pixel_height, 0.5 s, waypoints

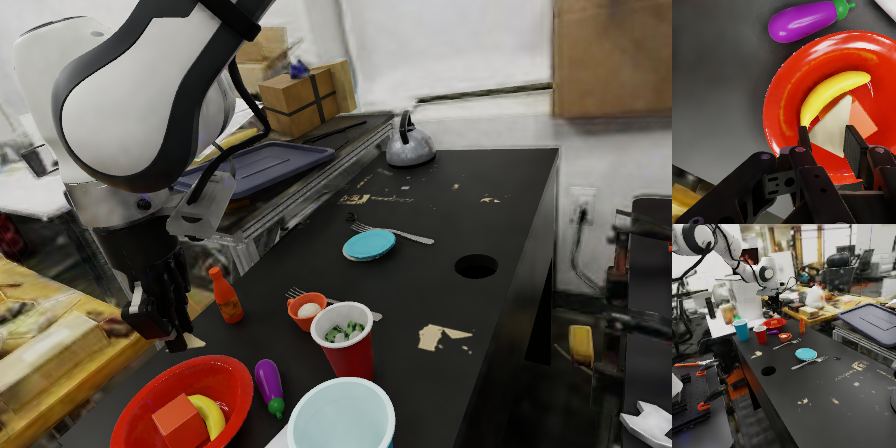R -268 312 392, -5 100 -4, 5 -4 -100, 31. Camera 445, -11 46 88, 97 22 0

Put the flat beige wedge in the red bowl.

R156399074495553501470
